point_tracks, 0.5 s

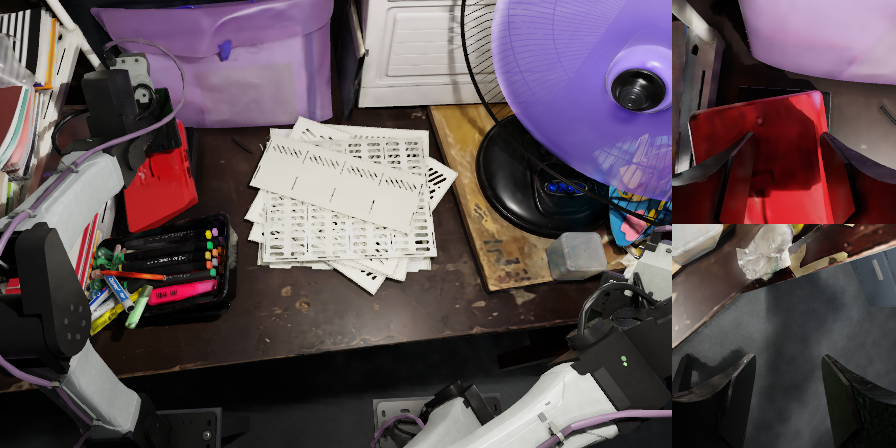R 403 150 616, 63 -10 77, 76 30 -58, 54. L -329 -173 844, -11 -48 87, 99 -10 6, 52. Camera 821, 0 -37 -93
0: (622.0, 365.0, 0.523)
1: (604.6, 323.3, 0.638)
2: (667.3, 347.8, 0.595)
10: (140.3, 152.5, 0.740)
11: (177.4, 128.4, 0.847)
12: (137.7, 132.0, 0.842)

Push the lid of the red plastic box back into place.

0: (622.0, 365.1, 0.523)
1: (604.5, 323.2, 0.638)
2: (667.4, 347.9, 0.595)
10: (133.3, 149.7, 0.720)
11: (177.4, 134.4, 0.832)
12: (136.4, 131.6, 0.827)
